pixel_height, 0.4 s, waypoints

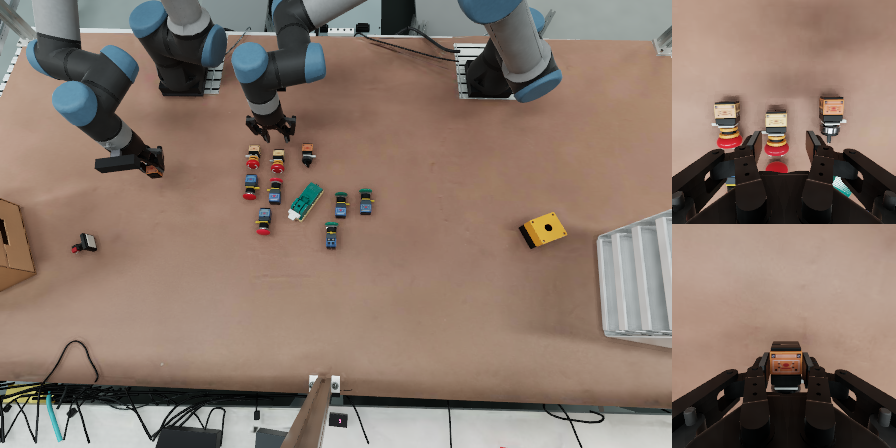R -533 822 440, 0 100 1, -99 0 -13, 32. L -185 824 537, 1 100 0, 100 -1 -3, 47. Camera 937, -1 95 31, 100 2 0

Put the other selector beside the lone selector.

R212148117499508500468 L322140136500500501501
